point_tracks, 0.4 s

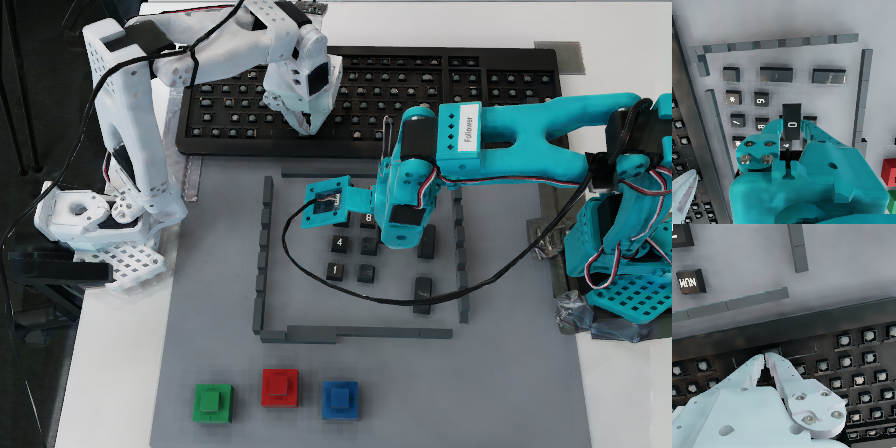R -44 -111 667, 2 42 91, -97 -20 11, 0. L 57 0 572, -1 40 92, -10 91 -40, 16. Camera 582, -1 -42 -91
0: (285.7, 49.2, 0.558)
1: (304.5, 125.2, 0.665)
2: (286.9, 121.9, 0.668)
10: (412.4, 161.0, 0.462)
11: (395.4, 241.6, 0.565)
12: (397.6, 207.1, 0.579)

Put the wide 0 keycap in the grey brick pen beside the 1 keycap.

0: (285.7, 49.3, 0.558)
1: (304.5, 125.2, 0.665)
2: (286.9, 121.9, 0.668)
10: (365.6, 215.8, 0.459)
11: (358.7, 279.1, 0.565)
12: (360.8, 259.1, 0.573)
